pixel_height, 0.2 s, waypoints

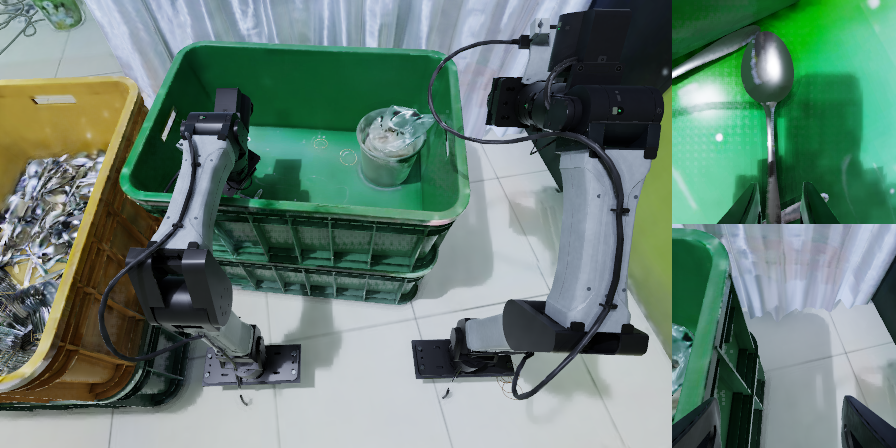R 273 419 459, 4 62 78, 100 0 -5, 59. L -233 635 459, -25 92 29, 51 -13 85, 21. Camera 941, -2 87 48, 100 2 0

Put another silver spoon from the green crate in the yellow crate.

R510100521500499501501 L237191262484499501501
